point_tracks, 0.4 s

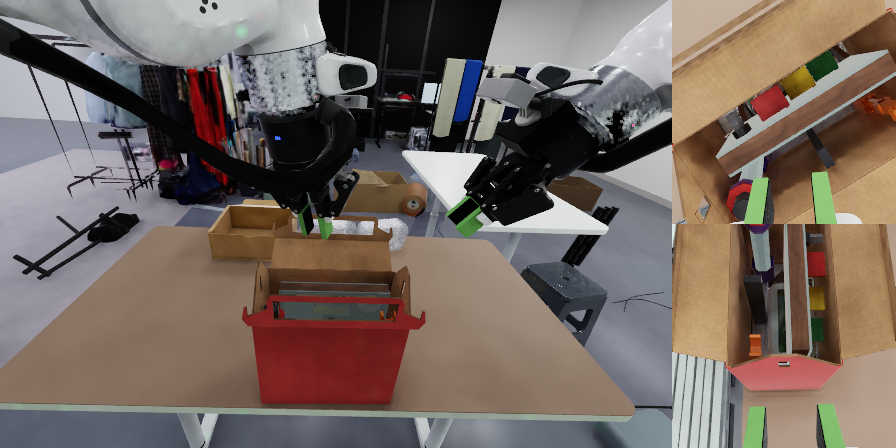R 180 -5 408, -66 66 36, -2 -49 87, 30. L -28 3 411, 12 78 61, 91 16 -38, 25. Camera 532, 6 -87 -49
0: (540.3, 157.6, 0.365)
1: (470.3, 229.4, 0.386)
2: (456.0, 212.3, 0.430)
10: (300.0, 146.2, 0.337)
11: (330.7, 228.6, 0.402)
12: (302.7, 223.5, 0.419)

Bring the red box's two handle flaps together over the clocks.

0: (540.5, 157.7, 0.365)
1: (470.5, 229.4, 0.386)
2: (456.1, 212.2, 0.430)
10: (263.0, 133.4, 0.363)
11: (308.4, 210.7, 0.420)
12: (291.4, 203.6, 0.450)
